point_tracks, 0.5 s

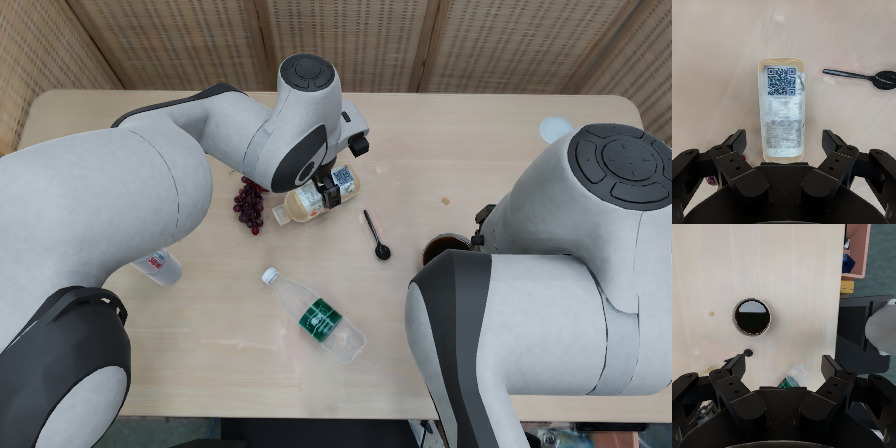R 186 73 593, 2 34 94, -3 94 -34, 85. L -36 -76 886, 0 35 94, 48 82 -31, 85. Camera 894, 0 -35 -94
0: (512.3, 255.3, 0.480)
1: (477.7, 242.1, 0.611)
2: (484.0, 322.3, 0.575)
10: (314.6, 153.4, 0.773)
11: (330.0, 206.5, 0.869)
12: (304.6, 163.0, 0.902)

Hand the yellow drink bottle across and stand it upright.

10: (316.1, 153.0, 0.779)
11: (331.5, 205.8, 0.875)
12: (306.2, 162.9, 0.907)
